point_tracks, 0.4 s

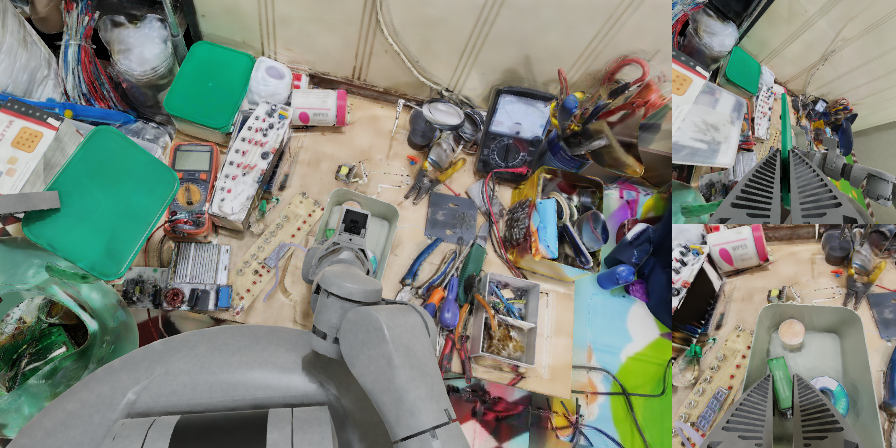R 0 42 843, -3 -15 99, 97 25 6, 24. L -345 -27 565, 71 -16 68, 68 -6 -73, 9. Camera 835, 7 -35 -94
0: (338.1, 263.2, 0.724)
1: (323.8, 244.5, 0.841)
2: (348.1, 250.7, 0.844)
10: (-90.0, 216.8, 0.483)
11: (47.1, 200.0, 0.555)
12: (41.3, 202.3, 0.576)

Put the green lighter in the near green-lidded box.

0: (338.3, 262.8, 0.727)
1: (321.7, 243.3, 0.844)
2: (351.4, 250.6, 0.847)
10: (-89.9, 216.7, 0.483)
11: (46.2, 200.4, 0.558)
12: (42.1, 201.9, 0.573)
